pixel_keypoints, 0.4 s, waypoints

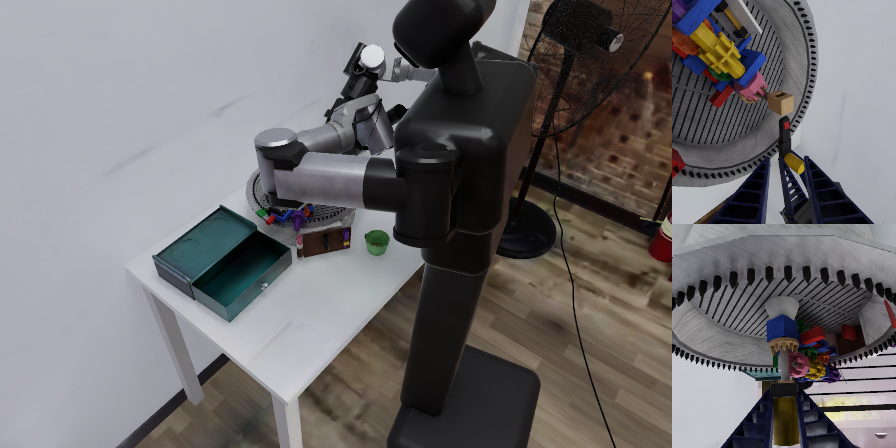R -26 -211 1469, -46 88 12, 75 46 -47, 19. L -36 -180 1340, -46 15 88, -55 -82 -15, 31. Camera 1044, 1 -72 -70

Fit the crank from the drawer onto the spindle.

R510339504488392500493396506 L511384507483391506493411505
